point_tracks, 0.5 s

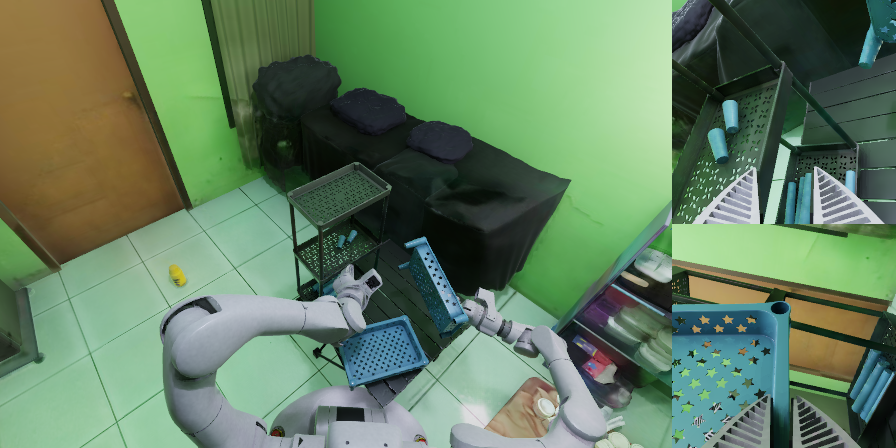R 310 229 1154, -88 -41 25, 0 53 85, 13. L 61 159 1087, 12 -19 97, 63 78 7, 39. Camera 1187, 2 -70 -72
0: (462.0, 308.3, 1.124)
1: (428.8, 289.9, 1.140)
2: (426.5, 293.4, 1.168)
10: (352.2, 288.1, 0.970)
11: (360.9, 281.1, 1.089)
12: (349.3, 266.8, 1.085)

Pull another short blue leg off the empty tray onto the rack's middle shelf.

0: (461.9, 320.0, 1.111)
1: (427.5, 302.5, 1.132)
2: (426.1, 304.6, 1.149)
10: (356.0, 293.9, 0.987)
11: (368.9, 286.4, 1.101)
12: (357.6, 271.3, 1.099)
